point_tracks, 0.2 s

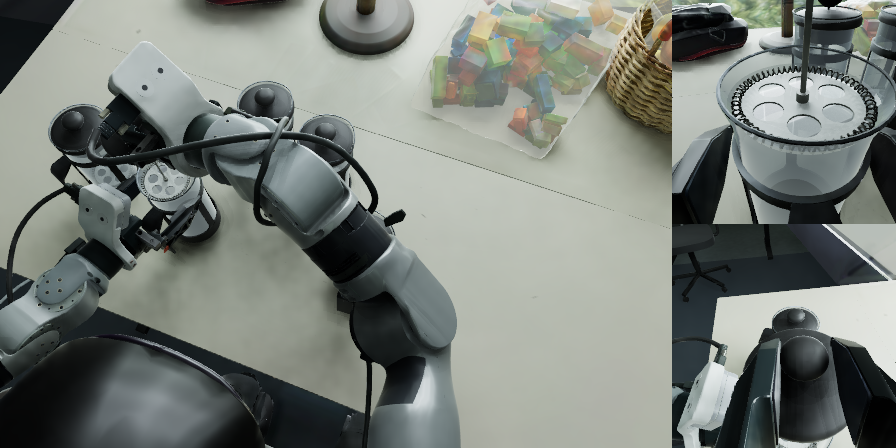R -205 -104 503, -82 -31 48, 50 -79 34, 26. L -206 -46 639, 52 -72 46, 85 49 -20, 69. Camera 686, 0 -39 -92
0: (213.5, 147.3, 0.445)
1: (113.0, 135.5, 0.495)
2: (142.8, 102.0, 0.511)
10: (101.7, 259.0, 0.584)
11: (200.1, 204.7, 0.630)
12: (144.8, 171.1, 0.648)

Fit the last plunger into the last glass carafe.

0: (219.8, 160.9, 0.466)
1: (131.7, 138.5, 0.522)
2: (144.0, 124.3, 0.528)
10: (101.7, 258.8, 0.584)
11: (195.1, 201.4, 0.632)
12: (149.7, 173.8, 0.647)
